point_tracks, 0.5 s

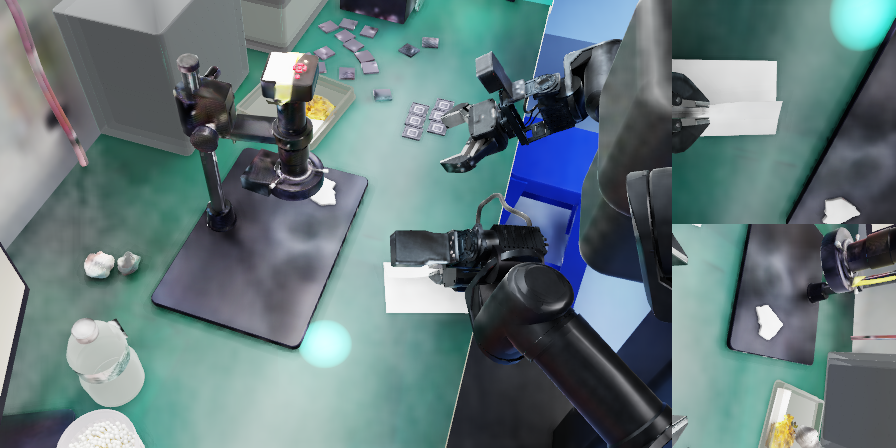R 180 -138 1090, -83 28 49, 12 -77 63, 107. L 165 73 967, -22 22 95, 2 -97 23, 8. Camera 889, 1 -63 -78
0: (500.7, 123.1, 1.031)
1: (436.1, 172.4, 1.050)
2: (436.9, 123.8, 1.130)
10: (473.1, 257.1, 0.853)
11: (439.9, 261.4, 0.970)
12: (440.2, 278.9, 0.964)

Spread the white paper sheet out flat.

10: (472.6, 223.4, 0.865)
11: (439.8, 226.2, 0.982)
12: (439.8, 242.1, 0.978)
